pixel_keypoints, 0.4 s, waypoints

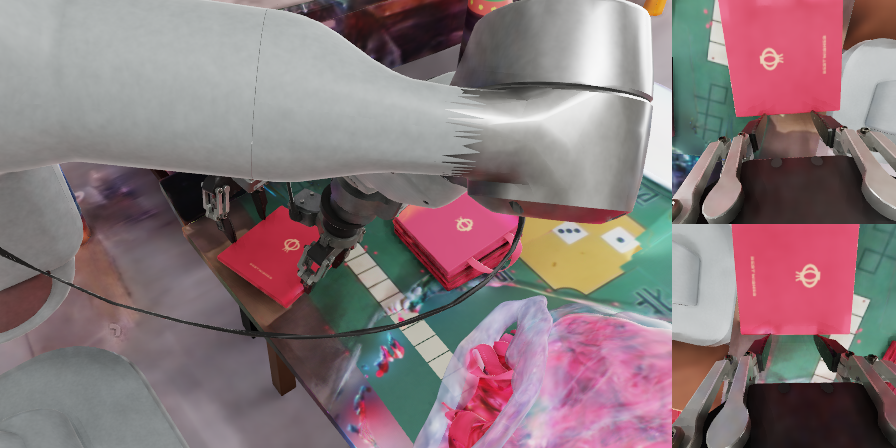R -21 78 933, -19 56 81, 64 -56 54, 61. L -140 5 1000, 14 76 63, -63 56 -54, 61. Camera 778, 0 -68 -73

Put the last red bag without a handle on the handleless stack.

R501468456467564462501517461 L391371457393494459429450460
